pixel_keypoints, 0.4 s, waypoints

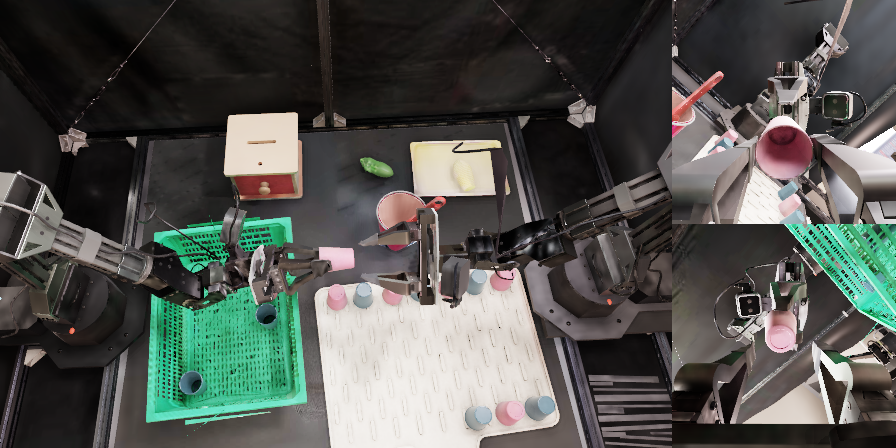R 49 57 799, -100 7 -1, 6 95 32, 52. L -18 57 801, 98 -22 -6, 2 32 -95, 39. Camera 968, -2 -44 -90

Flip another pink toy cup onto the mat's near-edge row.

R596544501520515502522582504 L416576500489561507489542494
